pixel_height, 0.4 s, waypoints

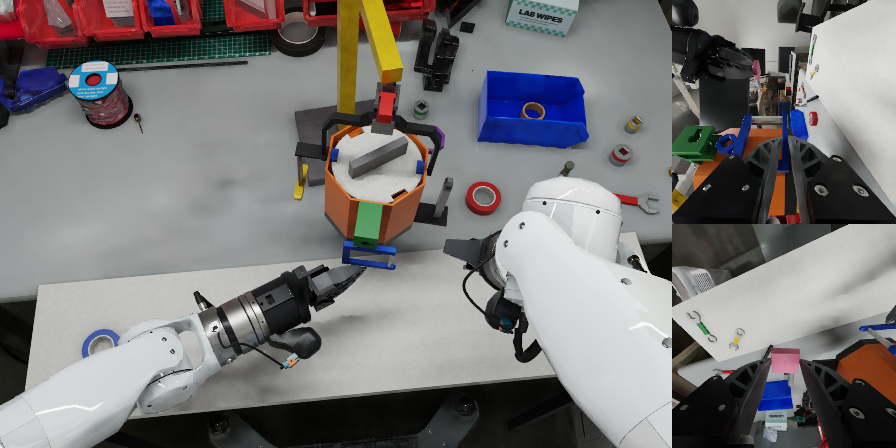R 203 697 280, 8 94 35, -96 -2 28, 30. L 32 763 309, 88 3 48, -3 100 -2, 7. Camera 899, 0 90 44, 100 0 0

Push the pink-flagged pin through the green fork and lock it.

R462278217500502499470 L360262148501501499493
